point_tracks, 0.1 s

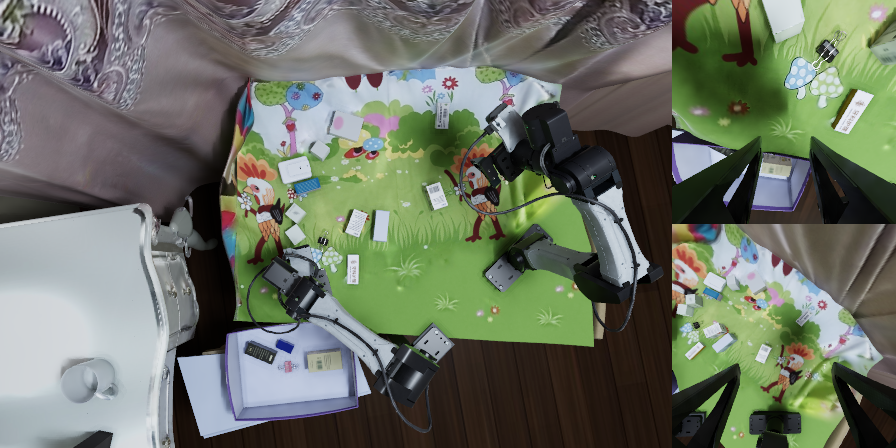R 325 -161 978, -35 -29 89, 72 -69 5, 98. L -67 151 1179, -2 1 100, 96 -29 2, 52. Camera 1288, 0 -8 -100
0: (534.6, 156.0, 0.871)
1: (472.7, 166.1, 0.974)
2: (512.7, 127.1, 0.981)
10: (307.4, 290.5, 1.059)
11: (323.1, 280.2, 1.180)
12: (295.6, 288.5, 1.178)

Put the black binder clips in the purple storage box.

10: (311.1, 272.6, 1.055)
11: (328.0, 267.1, 1.175)
12: (299.2, 268.2, 1.175)
